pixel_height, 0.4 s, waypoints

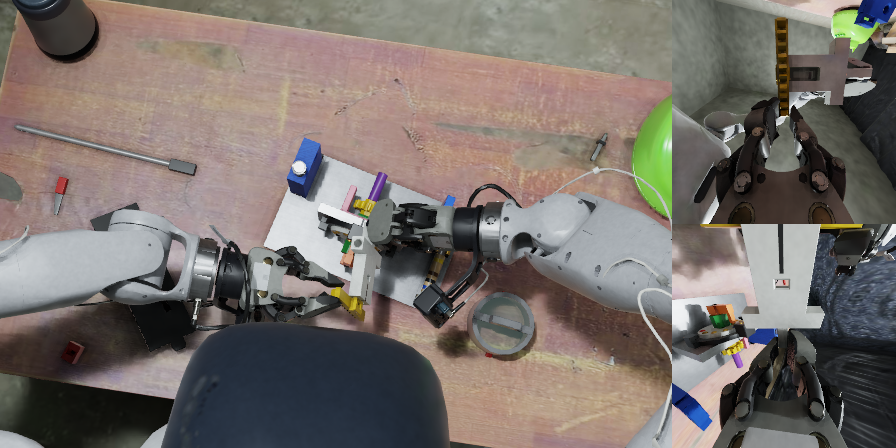R 51 1098 168, -93 35 8, -33 -92 22, 12. L -2 1038 76, 97 16 -17, 14 18 97, 13. Camera 1303, 0 99 15, 100 0 0

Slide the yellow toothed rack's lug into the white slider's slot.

R374227205500500500488 L339262259501499500487
